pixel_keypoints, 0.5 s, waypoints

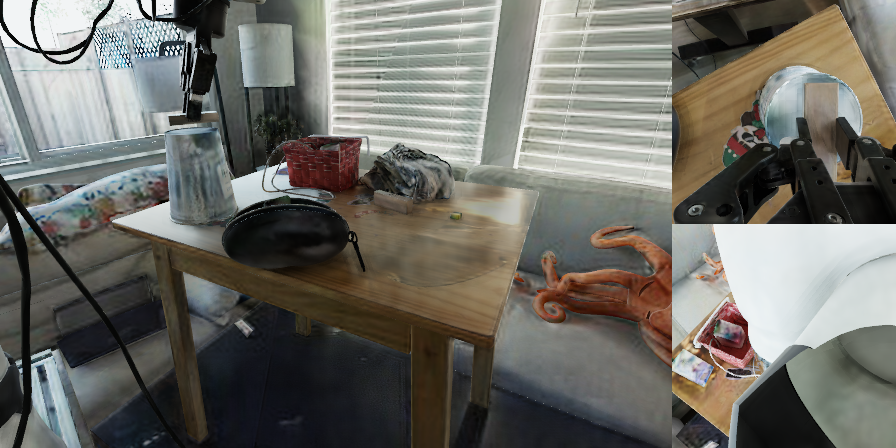R -227 -179 595, -20 95 26, -51 -33 80, 24. Camera 231, -2 -92 -38

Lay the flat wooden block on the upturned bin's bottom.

R364222506357344518353342486
